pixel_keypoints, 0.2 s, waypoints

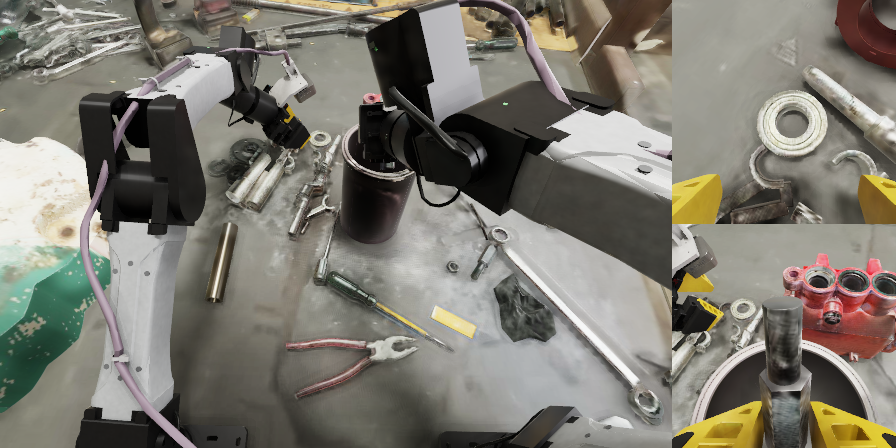R 73 -133 443, -6 -36 93, 100 -6 4, 21. L -83 -211 703, 59 13 80, 48 74 -47, 67. Camera 546, 2 -54 -84

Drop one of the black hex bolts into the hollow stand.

R577367494545353495559352494 L419323503471378500453340505
